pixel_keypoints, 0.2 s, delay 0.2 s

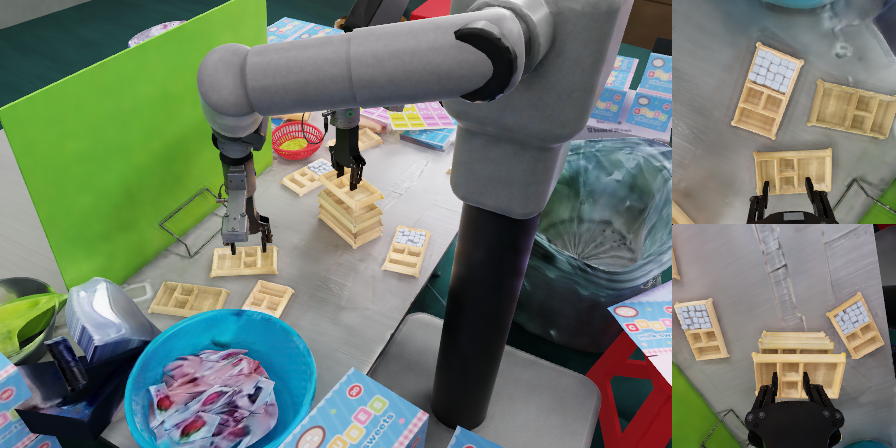R 22 -93 1253, 0 77 64, 59 51 -62, 35. L -175 45 1206, 1 77 64, -100 4 -4, 53. Camera 849, -1 -77 -64

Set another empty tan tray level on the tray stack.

R511363504505430501517445507 L407466503393538503433536503
